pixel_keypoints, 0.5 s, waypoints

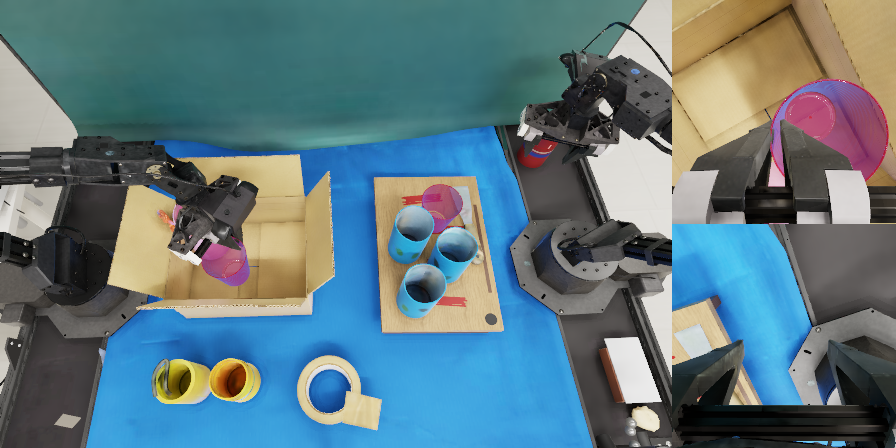R 394 -131 770, 4 37 93, 95 26 -14, 59. L -172 36 716, 37 58 72, -45 79 -41, 2. Camera 817, -1 -45 -89

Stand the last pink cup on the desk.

R742337500686388501732404499 L350441427395517437401505434
